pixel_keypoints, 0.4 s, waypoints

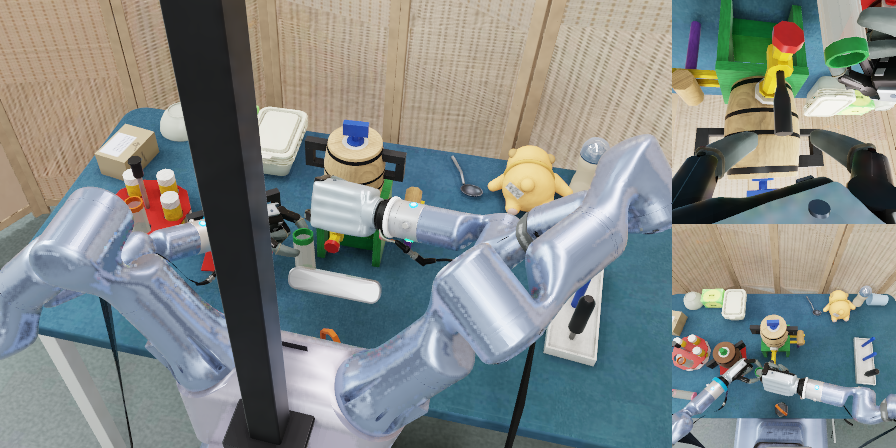R 1 -23 1128, -2 -11 99, -100 -5 -2, 39, tips 3 69 132, 5 130 140, -7 87 84, -25 86 81, -44 91 80. L -63 39 1204, 87 50 -8, 38 -55 74, 37, tips 0 65 136, 1 124 145, 11 83 87, 29 84 82, 48 90 80. Camera 1050, 0 -69 -72

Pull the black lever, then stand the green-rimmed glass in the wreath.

R501490500517481500484479500t500500500i500500500 L414497508476531514469552526t500500500i500500500
